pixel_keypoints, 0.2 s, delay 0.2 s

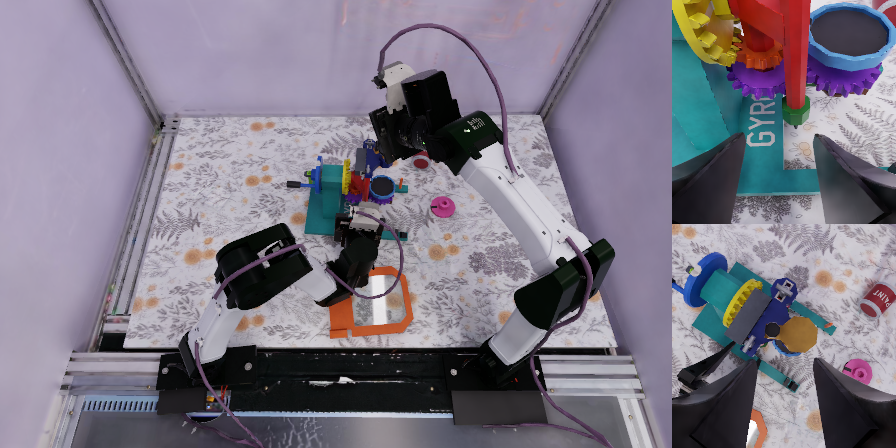R 108 -163 848, -34 -29 89, 88 -45 19, 44. L 54 -16 1040, 8 -81 58, 99 10 0, 50. Camera 965, -1 -51 -86

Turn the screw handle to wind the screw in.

R582385493536379489562362490 L524554492540491490515488492
